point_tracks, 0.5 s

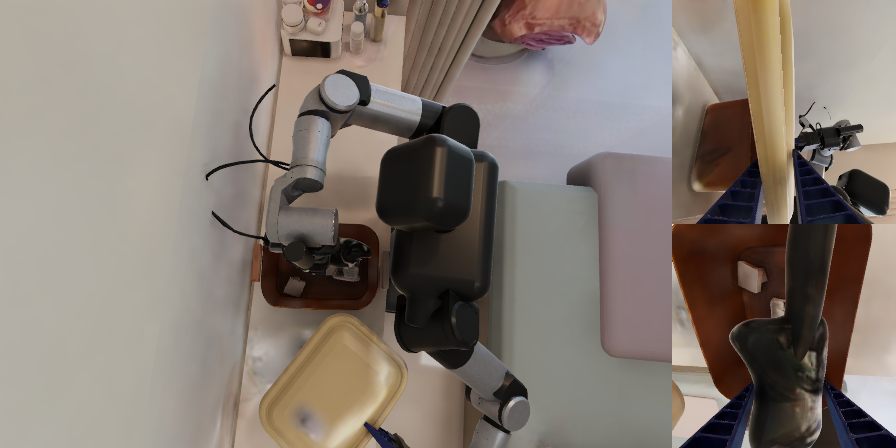R -26 65 985, 5 23 97, 5 -97 23, 69. L 70 459 925, -77 -64 4, 5 -13 -99, 27. Camera 1227, 0 -17 -98
0: (320.8, 241.1, 0.869)
1: (324.3, 268.7, 0.975)
2: (326.3, 232.8, 0.995)
10: (407.3, 459.2, 0.920)
11: (367.9, 428.3, 0.902)
12: (365.4, 421.0, 0.948)

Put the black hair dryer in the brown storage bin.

0: (321.0, 253.3, 0.973)
1: (324.3, 270.0, 1.083)
2: (325.5, 252.6, 1.095)
10: (407.3, 459.4, 0.920)
11: (367.1, 426.3, 0.915)
12: (366.0, 423.1, 0.935)
